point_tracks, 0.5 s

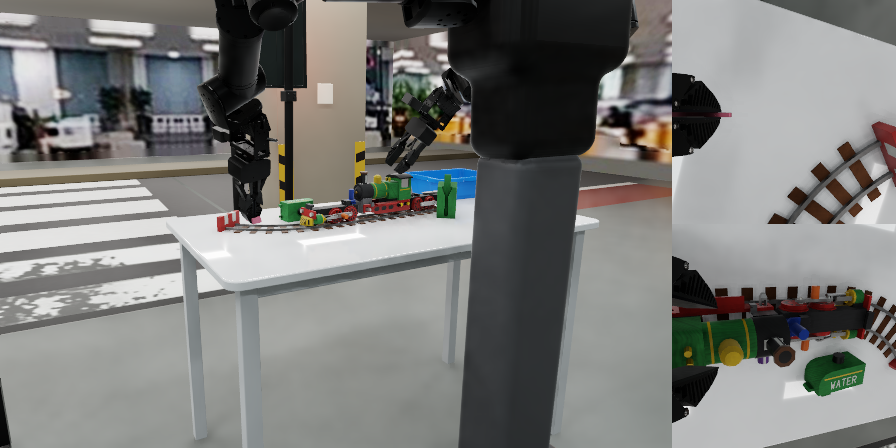R 174 -177 1515, -61 77 21, -42 -54 73, 49. L -210 -21 1210, -9 84 53, 74 -30 60, 4. Camera 344, 0 -97 -23
0: (418.4, 134.4, 1.490)
1: (398.9, 171.2, 1.490)
2: (387.5, 161.0, 1.541)
10: (249.6, 170.9, 1.146)
11: (253.9, 213.9, 1.217)
12: (245.7, 216.7, 1.202)

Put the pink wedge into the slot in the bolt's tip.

0: (432.7, 143.3, 1.438)
1: (400.0, 171.6, 1.442)
2: (392.8, 156.9, 1.486)
10: (291.7, 152.6, 1.197)
11: (295.6, 190.5, 1.281)
12: (290.5, 194.2, 1.269)
